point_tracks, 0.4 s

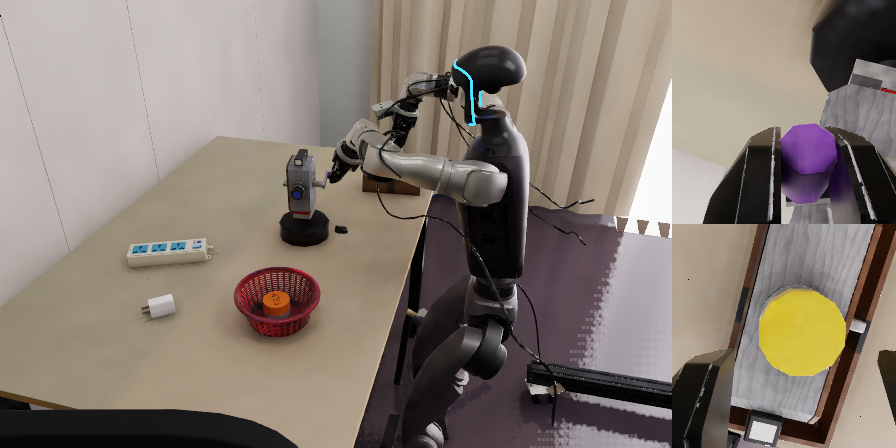R 167 -225 1581, -25 84 47, -9 -51 86, 53. L -6 -115 1385, -42 53 74, -19 75 -64, 17. Camera 756, 0 -86 -51
0: (409.2, 103.4, 1.525)
1: (398.1, 149.0, 1.550)
2: (393.5, 138.9, 1.613)
10: (355.2, 146.6, 1.296)
11: (332.0, 182.5, 1.373)
12: (334.8, 172.1, 1.396)

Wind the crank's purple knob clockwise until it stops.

10: (354.3, 153.6, 1.303)
11: (331.7, 186.9, 1.384)
12: (333.2, 181.3, 1.397)
